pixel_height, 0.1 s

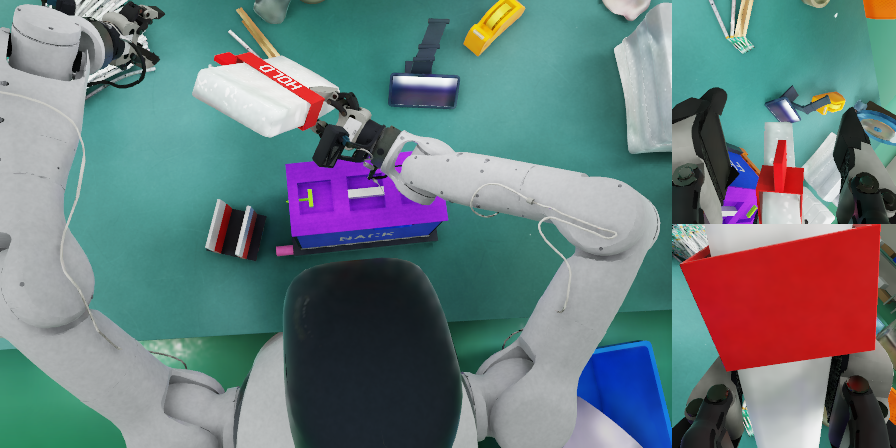R -49 925 369, -86 1 52, 42 -58 70, 44. L -313 860 470, 28 79 55, 41 -62 67, 60. Camera 1279, 0 99 16, 100 0 0

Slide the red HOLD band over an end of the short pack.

R326098350500502498482 L142029424500500501501
